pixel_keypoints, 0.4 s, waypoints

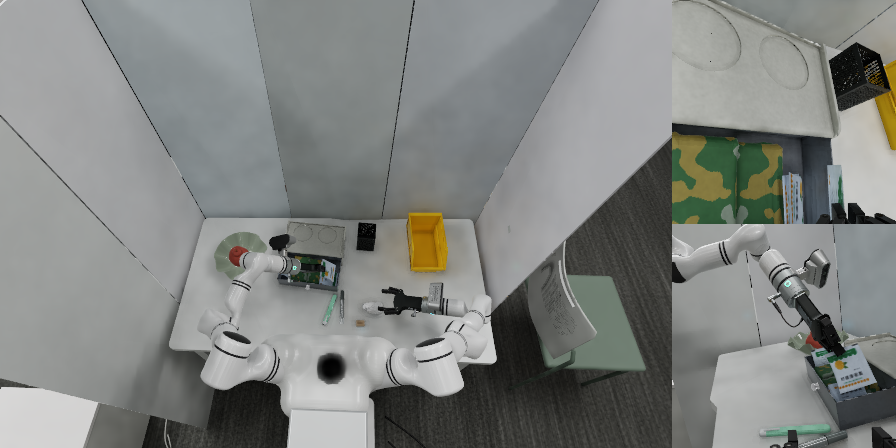R 168 269 1345, -93 -4 35, 26 -76 60, 62. L -52 171 1426, 63 17 76, 77 -18 -61, 2. Camera 1421, -1 -53 -85

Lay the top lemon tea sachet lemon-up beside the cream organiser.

R581619500 L467556478490559482488560478
